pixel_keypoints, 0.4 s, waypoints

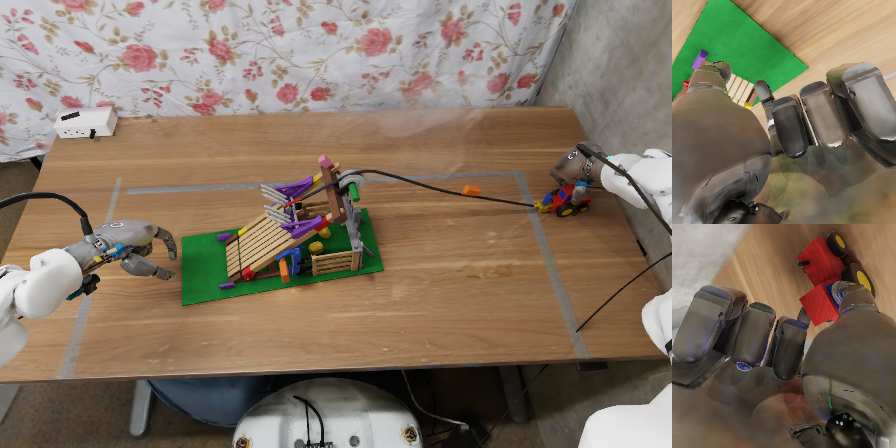R 552 -75 1056, 48 40 78, 19 82 -54, 25, tips -44 -147 239, -42 -182 240, -19 -148 138, 2 -149 134, 22 -157 126. L -331 83 903, 21 59 78, -19 -76 63, 29, tips -72 149 226, -71 187 226, -35 155 127, -17 158 124, 2 165 116. Camera 896, 0 -56 -83

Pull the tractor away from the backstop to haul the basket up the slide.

R729415500727438504739469496t496507502i498495501m500500500r500500500l500500500 L304509500337545502336578498t500500500i500500500
